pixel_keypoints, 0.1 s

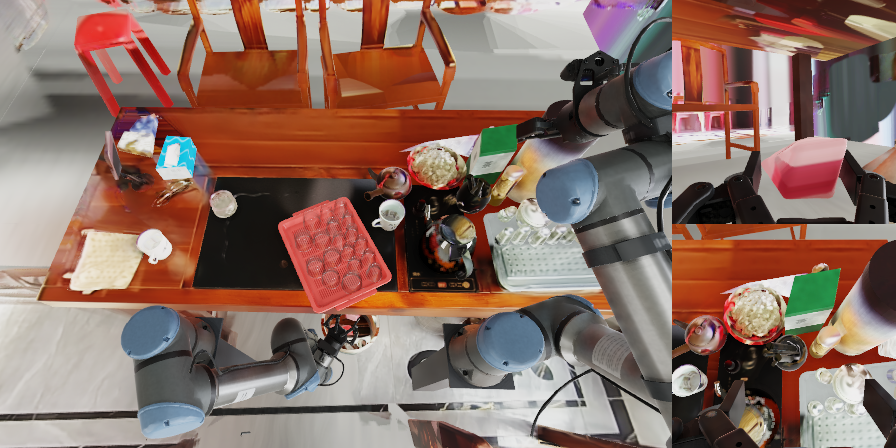R 429 -180 737, 2 -1 100, 100 0 -2, 87. L 60 358 1398, 55 -82 17, 82 50 -27, 63. Camera 1745, -2 -48 -88

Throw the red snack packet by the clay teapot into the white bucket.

L498674500523642502507628500
